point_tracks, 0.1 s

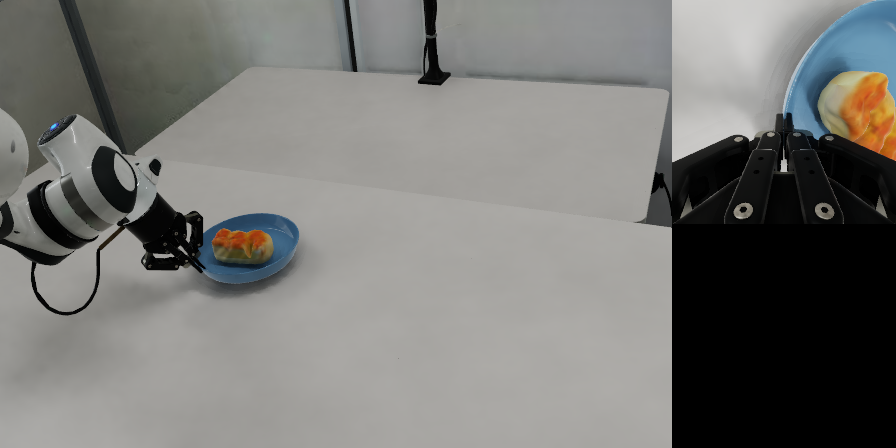R -243 72 1197, 45 61 65, 70 -69 16, 3. Camera 736, -13 -82 -55
0: (155.4, 223.5, 1.118)
1: (192.9, 269.8, 1.195)
2: (202.7, 260.5, 1.199)

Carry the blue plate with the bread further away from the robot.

0: (161.0, 229.2, 1.132)
1: (198.9, 272.1, 1.212)
2: (207.0, 264.1, 1.215)
